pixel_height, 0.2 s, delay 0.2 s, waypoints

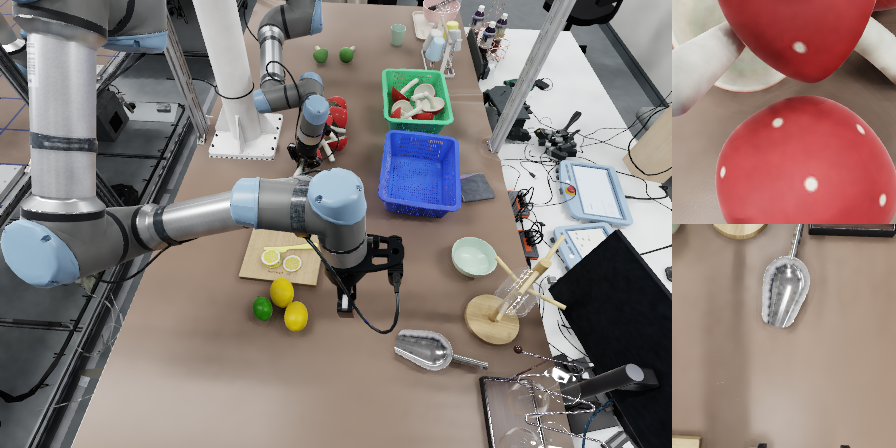R 33 679 294, 9 99 -6, -8 -5 -100, 52. L -119 973 941, -23 96 14, 87 27 -41, 19. Camera 1011, 1 82 58, 100 -1 0

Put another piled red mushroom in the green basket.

R349299332500500500501 L300163071499501500481
